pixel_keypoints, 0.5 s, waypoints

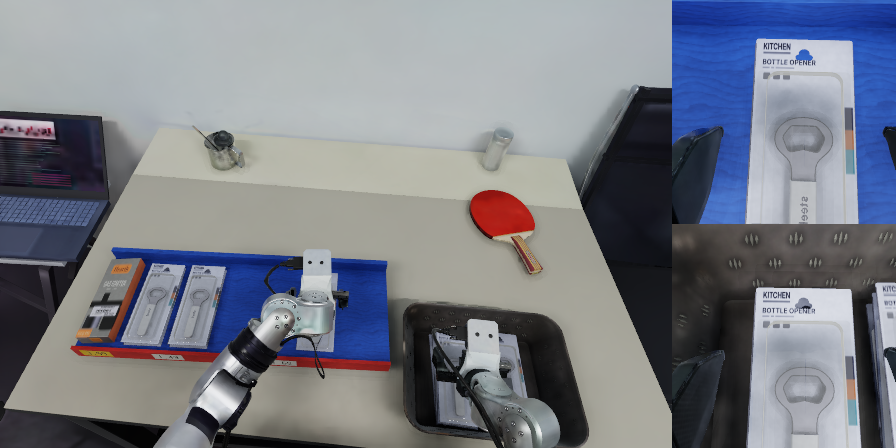R 220 228 705, 5 -8 100, 100 9 -4, 79. L -35 133 754, 1 0 100, 100 5 -1, 79. Camera 774, 3 -63 -78

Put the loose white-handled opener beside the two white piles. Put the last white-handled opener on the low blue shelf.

R636747550591692543648703540 L477641543508621535455616537
